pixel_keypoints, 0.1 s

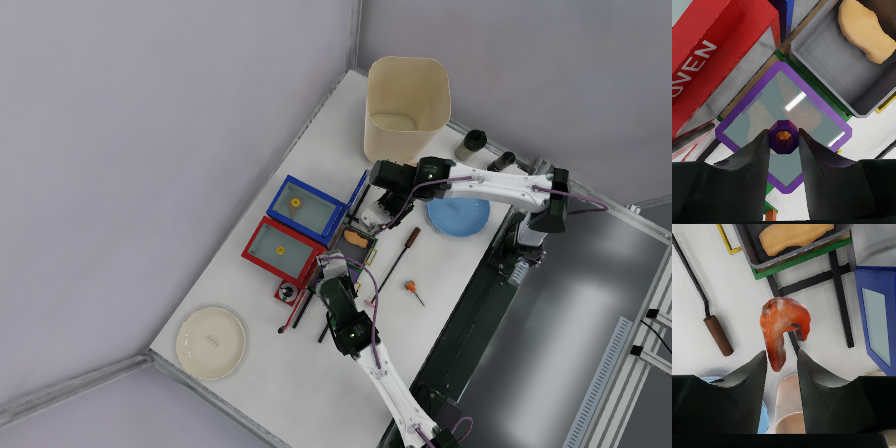R 149 -31 880, -31 45 84, -68 -72 13, 27. L -1 157 879, -19 -47 86, 96 -28 5, 26. Camera 986, 0 -18 -98

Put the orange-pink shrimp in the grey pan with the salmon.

R570449481549488483544480479 L508627500503581499496584501
